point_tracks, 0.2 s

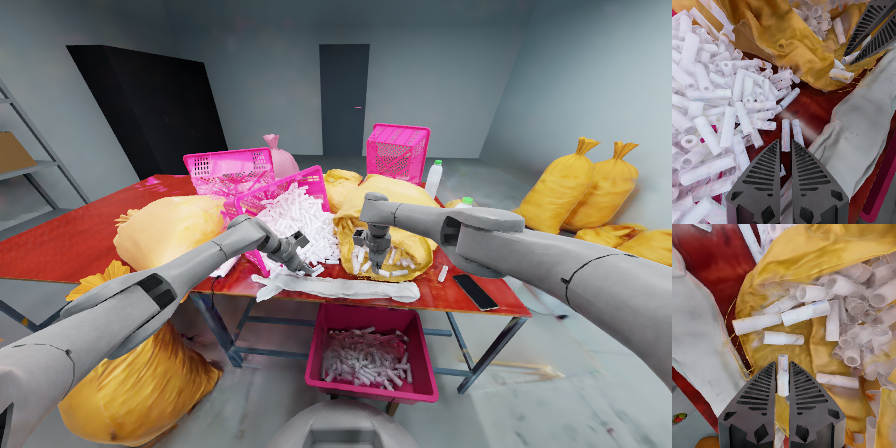R 175 191 859, 14 69 72, 48 -68 56, 22. L -110 194 867, 39 50 77, 61 49 -62, 18. Base. Camera 659, 0 -83 -55
0: (377.8, 252.9, 0.773)
1: (375.7, 273.6, 0.848)
2: (379.4, 265.6, 0.871)
10: (294.6, 259.4, 0.774)
11: (312.4, 272.5, 0.855)
12: (307.7, 266.9, 0.879)
base: (0.000, 0.000, 0.000)

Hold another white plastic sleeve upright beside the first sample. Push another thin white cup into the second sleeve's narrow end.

0: (377.6, 252.9, 0.774)
1: (375.4, 273.6, 0.849)
2: (379.1, 265.6, 0.872)
10: (294.6, 259.5, 0.776)
11: (312.4, 272.7, 0.857)
12: (307.7, 267.0, 0.881)
